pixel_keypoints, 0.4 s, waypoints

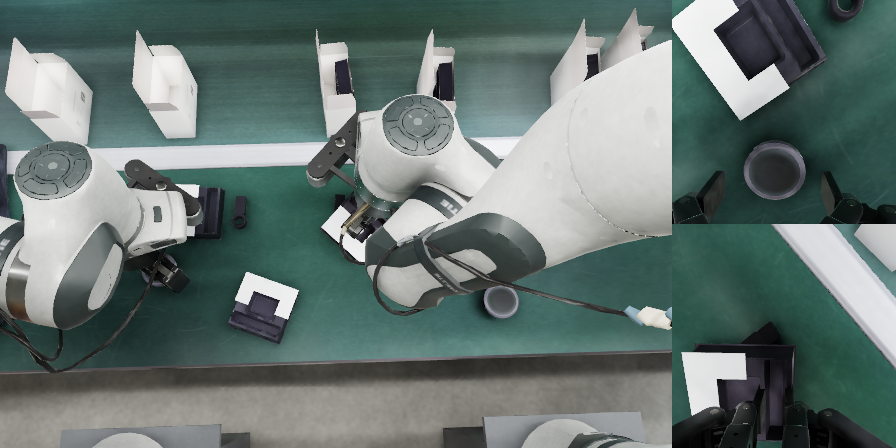R 53 -18 865, -8 22 97, 65 -73 22, 19. L -280 68 837, -4 34 94, 82 55 -17, 82. Camera 852, 0 -29 -96

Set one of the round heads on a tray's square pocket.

R567421471549472475559464469 L303529527350590523303540522
